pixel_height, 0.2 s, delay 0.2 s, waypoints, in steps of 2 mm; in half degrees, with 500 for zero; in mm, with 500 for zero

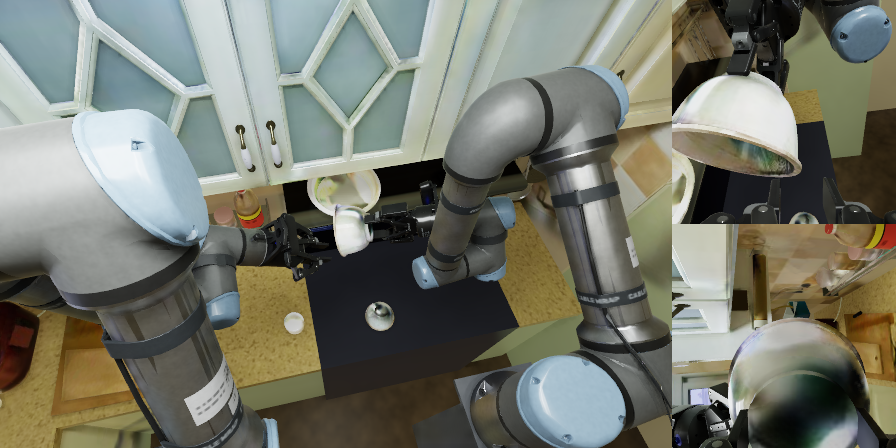R 82 778 481, -96 27 4, 27 96 -1, 72. L -28 776 410, 77 58 24, 18 16 -97, 32. Camera 1561, 0 85 53, 100 0 0

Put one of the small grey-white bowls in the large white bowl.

R369227391500500500460 L333253384501500499499
